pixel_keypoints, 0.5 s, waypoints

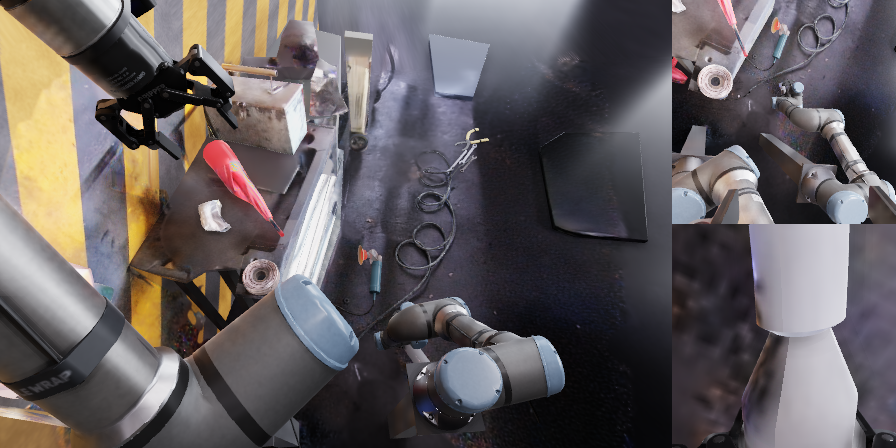R 366 605 1782, 14 72 68, 87 -42 26, 66. L -172 -112 469, 34 42 84, 90 -41 -16, 87. Camera 1850, -2 -57 -82

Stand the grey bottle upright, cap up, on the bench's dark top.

R574654474570677478577669472 L299269500
